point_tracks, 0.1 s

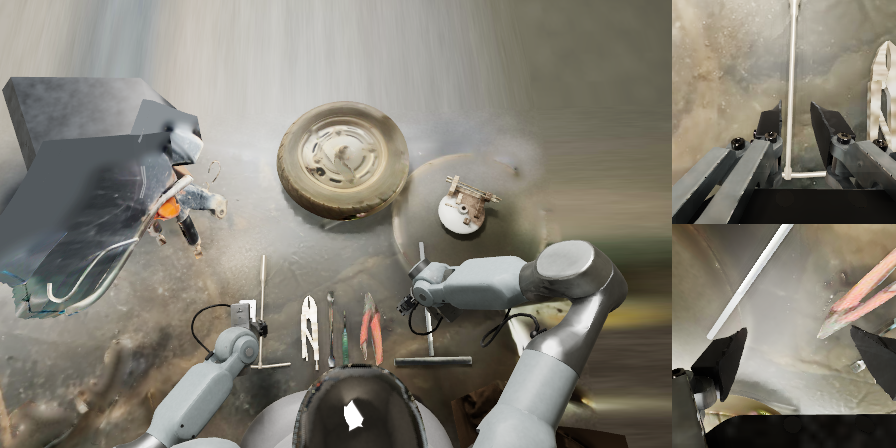R 218 205 1449, -1 24 97, -75 65 -16, 80. L -229 278 1481, -2 -1 100, 100 -3 2, 22. Camera 1612, 0 -37 -93
0: (422.1, 293.1, 1.332)
1: (427.8, 285.9, 1.457)
2: (401.7, 310.0, 1.441)
10: (248.9, 330.9, 1.361)
11: (262.7, 321.8, 1.481)
12: (247.8, 322.3, 1.481)

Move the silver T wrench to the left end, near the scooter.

10: (247.6, 327.4, 1.325)
11: (262.0, 318.0, 1.445)
12: (246.7, 318.3, 1.444)
